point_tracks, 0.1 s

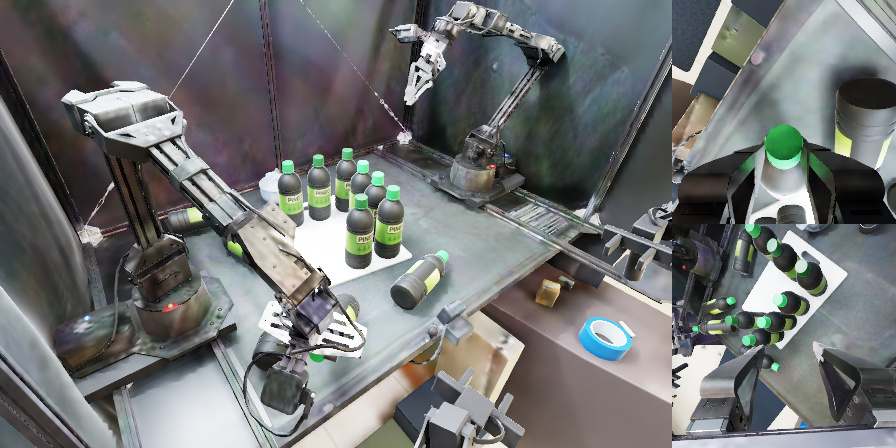R 182 -311 868, -52 81 28, 29 -14 95, 56. L -27 200 568, 6 61 79, -95 -21 23, 29. Camera 604, 0 -81 -59
0: (438.1, 53.1, 0.835)
1: (407.7, 95.6, 0.832)
2: (410.5, 101.8, 0.904)
10: (310.9, 317.8, 0.473)
11: (305.7, 342.9, 0.574)
12: (333.9, 351.6, 0.562)

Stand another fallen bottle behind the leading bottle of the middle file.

0: (438.1, 53.1, 0.835)
1: (407.7, 95.5, 0.832)
2: (410.5, 101.7, 0.904)
10: (317.7, 272.2, 0.457)
11: (320.3, 312.0, 0.551)
12: (332.4, 315.2, 0.546)
